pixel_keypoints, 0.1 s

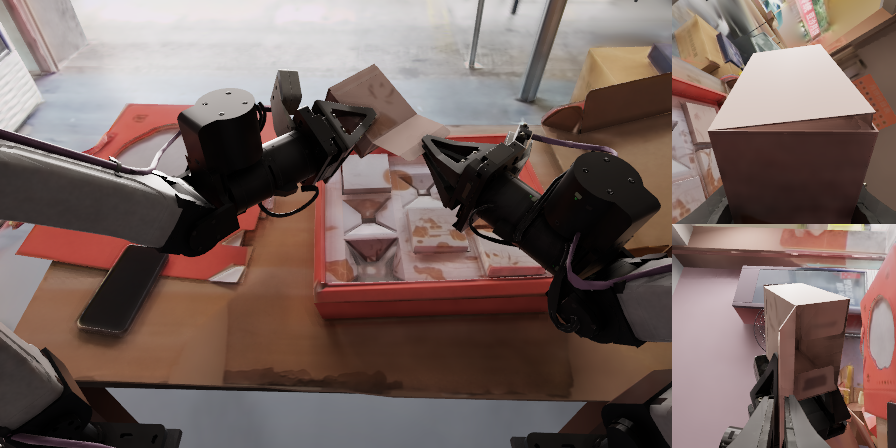R 111 -89 522, -66 -63 41, -6 58 81, 5. L 29 -122 564, 79 -46 42, 29 -33 -90, 43. Camera 579, -3 -69 -73

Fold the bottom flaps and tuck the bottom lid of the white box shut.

R683478493600372497596391490 L444415503530338506516376497
